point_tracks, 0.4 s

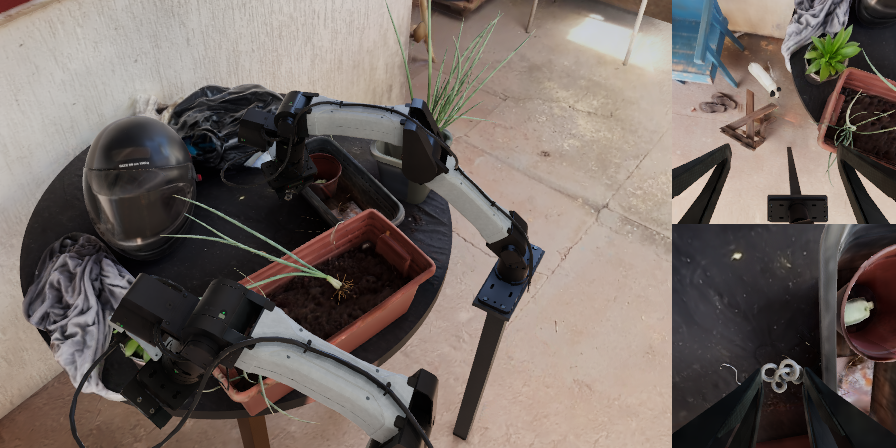R -104 -70 1405, -9 52 85, 88 -36 31, 38. L -221 207 873, -40 42 81, 53 -62 58, 98. Camera 1090, 0 -68 -73
0: (289.7, 157.8, 1.303)
1: (275.9, 196.1, 1.396)
2: (300.1, 187.0, 1.414)
10: (191.2, 354.7, 0.775)
11: (200.2, 345.6, 0.907)
12: (140.5, 411.8, 0.839)

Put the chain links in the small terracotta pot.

0: (307.1, 119.5, 1.299)
1: (287.6, 160.2, 1.386)
2: (310.7, 155.3, 1.406)
10: (191.0, 354.7, 0.775)
11: (200.0, 345.5, 0.907)
12: (140.2, 411.7, 0.839)
